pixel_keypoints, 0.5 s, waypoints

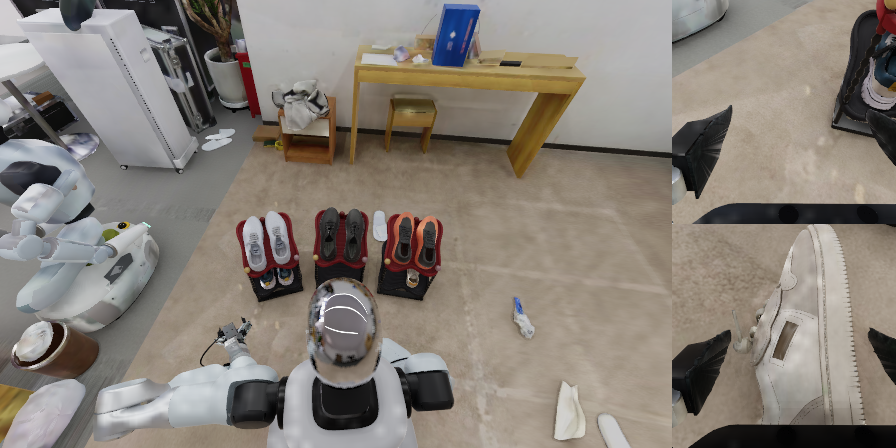R 55 509 1545, -30 -2 95, 92 -26 28, 93. L -456 426 1228, -46 -28 84, 85 -40 34, 93. Camera 1557, 0 -64 -77

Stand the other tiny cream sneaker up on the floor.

R517648513502641516514634508 L400672500409636502382658498
